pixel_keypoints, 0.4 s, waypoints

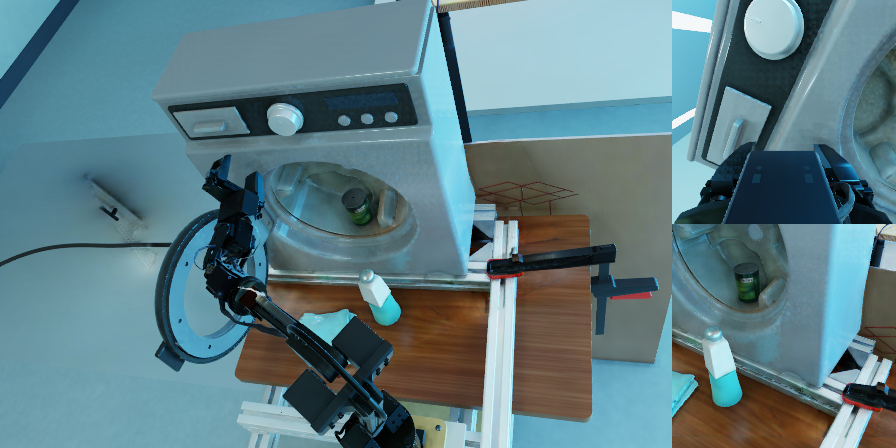R -140 -74 837, 6 -86 50, 67 40 62, 48. Camera 927, -31 -57 -76

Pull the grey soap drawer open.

R335493457353360456378412473
